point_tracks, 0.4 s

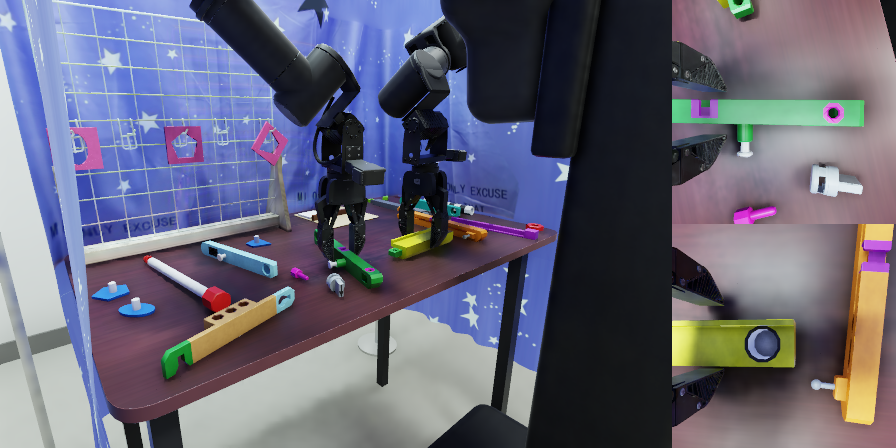R 192 40 834, 1 96 27, 66 20 -73, 64. L 11 61 757, 0 96 27, -91 11 -39, 45. Camera 281, -1 -96 -27
0: (426.7, 188.0, 0.801)
1: (408.4, 237.7, 0.864)
2: (440.1, 246.8, 0.803)
10: (341.7, 195.5, 0.724)
11: (326.4, 257.3, 0.744)
12: (356.2, 252.7, 0.769)

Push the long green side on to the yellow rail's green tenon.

0: (427.1, 188.7, 0.800)
1: (416.2, 240.6, 0.848)
2: (432.2, 245.2, 0.818)
10: (342.2, 195.6, 0.724)
11: (337.6, 255.8, 0.752)
12: (346.7, 254.3, 0.760)
